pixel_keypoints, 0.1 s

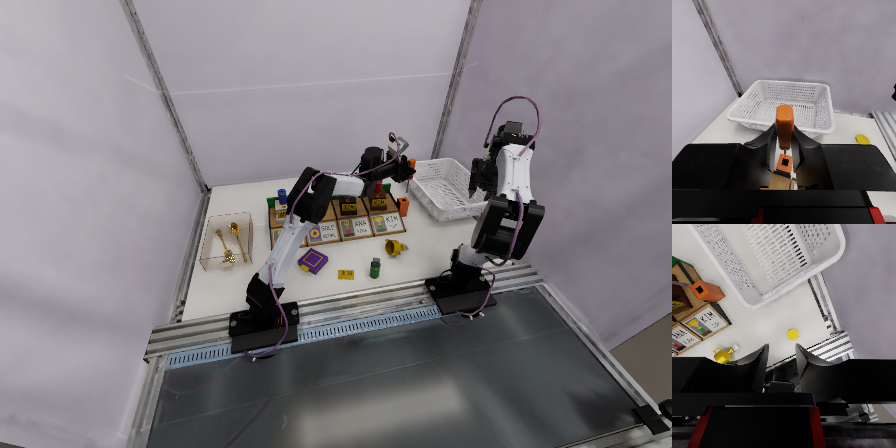R 464 -95 882, 16 24 96, 96 19 -21, 44. L 280 -205 1009, 90 -35 26, 43 62 -65, 20. Camera 756, 0 -74 -68

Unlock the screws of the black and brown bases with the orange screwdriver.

R657434500630454501655459499 L548438511576425519573421506
